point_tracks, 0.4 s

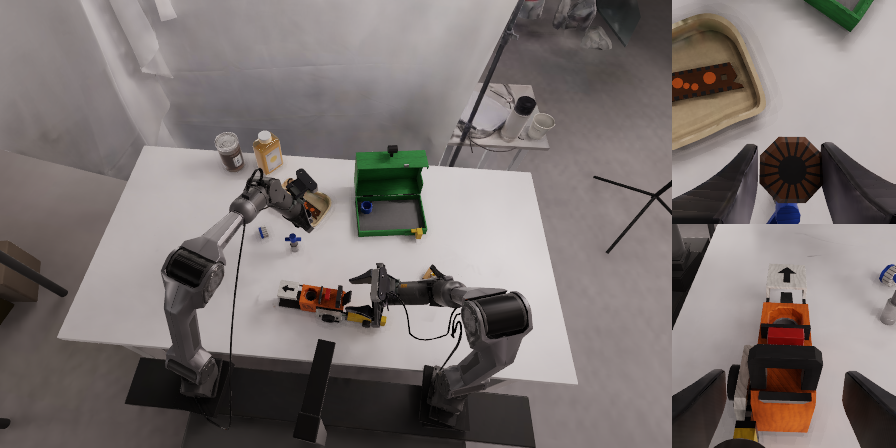R 44 184 986, -89 12 45, 14 -85 50, 69. L -89 -21 1076, 35 27 90, 59 68 -43, 34. Camera 1059, 1 -51 -86
0: (397.4, 293.0, 0.932)
1: (351.0, 311.4, 0.964)
2: (355.1, 278.7, 1.009)
10: (284.7, 202.9, 0.968)
11: (309.9, 222.9, 1.064)
12: (299.2, 210.2, 1.088)

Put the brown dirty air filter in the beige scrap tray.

10: (280.5, 191.4, 1.003)
11: (299.8, 202.8, 1.114)
12: (294.7, 199.3, 1.121)
